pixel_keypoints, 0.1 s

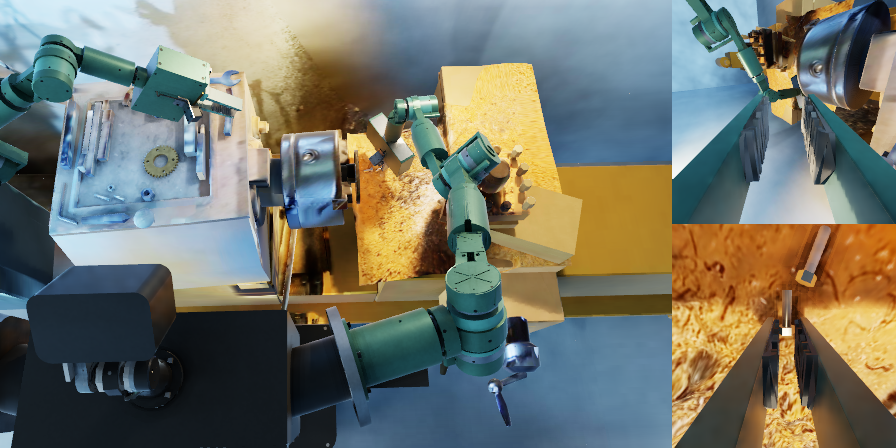R 139 -173 1465, -3 32 95, -55 -80 25, 10. L -199 -223 962, 81 17 57, -59 28 76, 22. Camera 1308, 1 -33 -94

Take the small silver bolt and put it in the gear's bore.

R553381495549414496546405495 L335296500393332498401319502
